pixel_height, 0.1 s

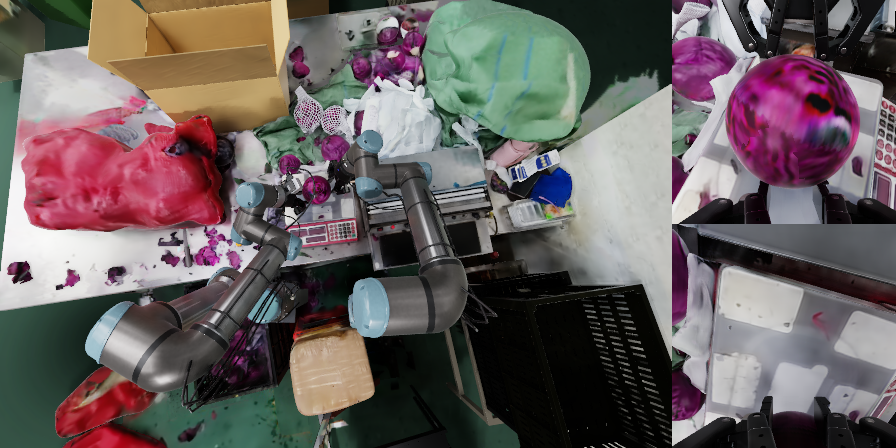R -26 1018 379, -41 90 -12, 38 4 -92, 40. L -135 1018 332, 40 88 25, 44 5 -90, 40. Camera 1198, -1 98 22, 100 1 0

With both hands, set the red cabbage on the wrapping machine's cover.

R336185192500507501501 L307195193500507498499
